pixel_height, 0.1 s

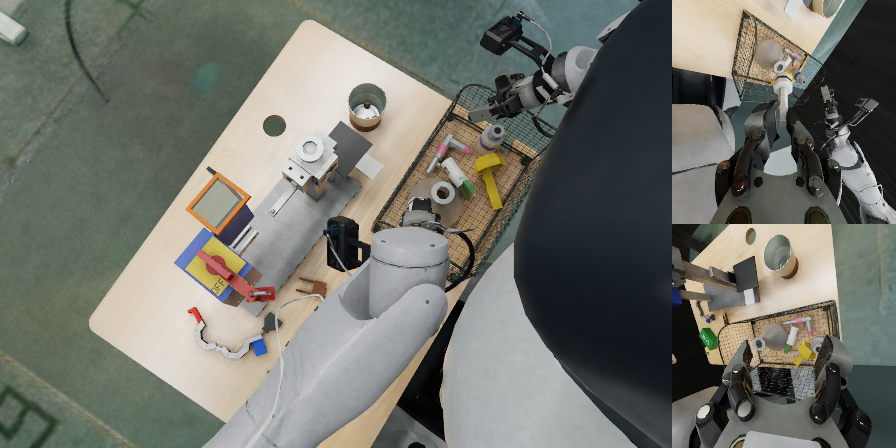R 258 886 391, -58 81 10, 65 39 66, 89. L 124 769 163, 21 87 44, 0 -45 89, 8. Camera 1107, 0 98 20, 100 0 0

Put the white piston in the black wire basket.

R488102225501485504501 L432218318491489499492
